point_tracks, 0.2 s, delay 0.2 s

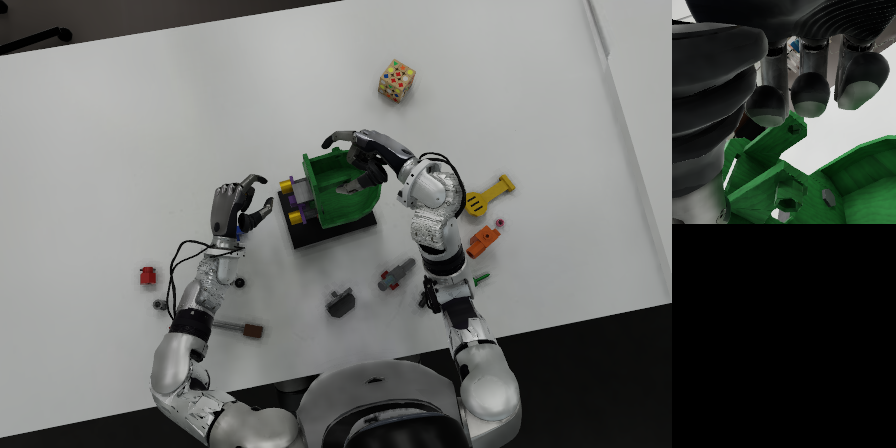R 2 -83 662, -79 37 49, 31 93 -20, 62, tips -13 -64 136, -14 -140 133, 2 -77 89, 16 -82 84, 33 -86 75. L -124 -58 778, 75 -41 52, -28 -91 -30, 26, tips -6 77 134, -7 116 132, 3 80 84, 18 83 80, 32 84 73. Camera 864, 0 -24 -97
0: (405.7, 132.4, 0.603)
1: (329.1, 145.6, 0.670)
2: (345.8, 194.2, 0.653)
3: (-0.013, -0.064, 0.136)
4: (-0.014, -0.140, 0.133)
5: (0.002, -0.077, 0.089)
6: (0.016, -0.082, 0.084)
7: (0.033, -0.086, 0.075)
10: (205.8, 218.4, 0.715)
11: (262.3, 179.6, 0.771)
12: (270.8, 203.5, 0.784)
13: (-0.006, 0.077, 0.134)
14: (-0.007, 0.116, 0.132)
15: (0.003, 0.080, 0.084)
16: (0.018, 0.083, 0.080)
17: (0.032, 0.084, 0.073)

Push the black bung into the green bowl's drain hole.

0: (432.9, 146.5, 0.581)
1: (357.5, 171.9, 0.655)
2: (377.3, 210.2, 0.643)
3: (-0.012, -0.068, 0.136)
4: (-0.012, -0.133, 0.134)
10: (202.6, 226.0, 0.687)
11: (251.9, 179.5, 0.753)
12: (266.2, 205.1, 0.764)
13: (-0.006, 0.077, 0.133)
